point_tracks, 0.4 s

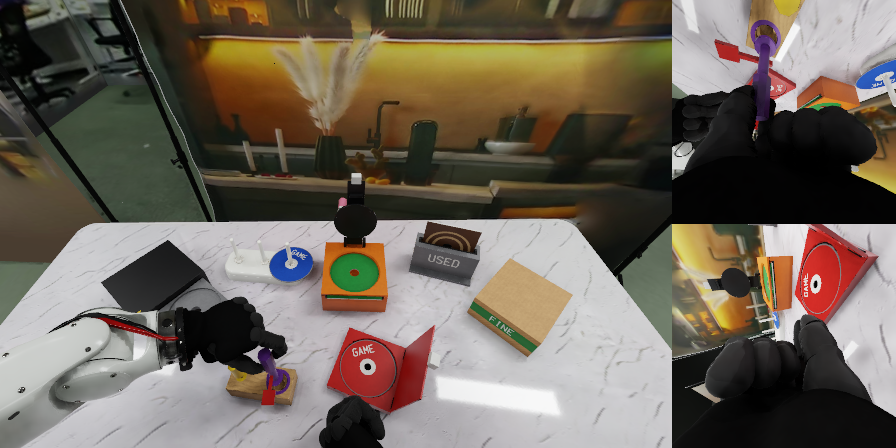R 36 326 545, 10 24 97, 67 70 -24, 0, tips 15 -142 182, 12 -160 185, 10 -130 121, 20 -128 110, 29 -125 98. L -116 242 539, 38 84 38, 65 -54 54, 17, tips -36 142 181, -36 180 182, -16 137 116, -2 136 108, 9 134 100. Camera 702, -2 -71 -71
0: (353.0, 437.7, 0.429)
1: (352.5, 403.8, 0.548)
2: (360.3, 413.4, 0.543)
3: (0.015, -0.142, 0.182)
4: (0.012, -0.160, 0.185)
5: (0.010, -0.130, 0.121)
6: (0.020, -0.128, 0.110)
7: (0.029, -0.125, 0.098)
10: (235.1, 311.9, 0.493)
11: (277.8, 354.3, 0.549)
12: (261.4, 370.8, 0.529)
13: (-0.036, 0.142, 0.181)
14: (-0.036, 0.180, 0.182)
15: (-0.016, 0.137, 0.116)
16: (-0.002, 0.136, 0.108)
17: (0.009, 0.134, 0.100)

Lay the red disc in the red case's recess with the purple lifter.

0: (352.9, 437.6, 0.429)
1: (352.5, 403.8, 0.548)
2: (360.3, 413.4, 0.543)
3: (0.014, -0.142, 0.182)
10: (235.9, 313.6, 0.496)
11: (274.7, 359.6, 0.546)
12: (266.0, 368.5, 0.535)
